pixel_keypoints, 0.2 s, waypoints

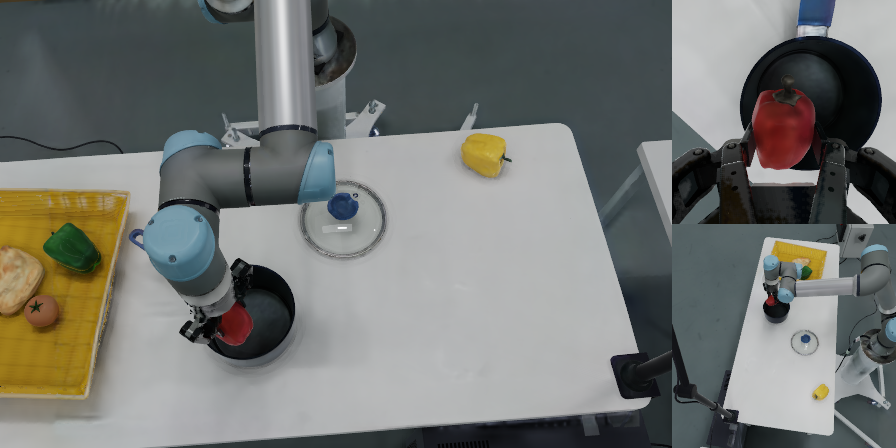R -174 150 914, 2 44 90, 56 -75 36, 53. Camera 1020, -2 -44 -90

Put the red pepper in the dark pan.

R378603506387651513400627498
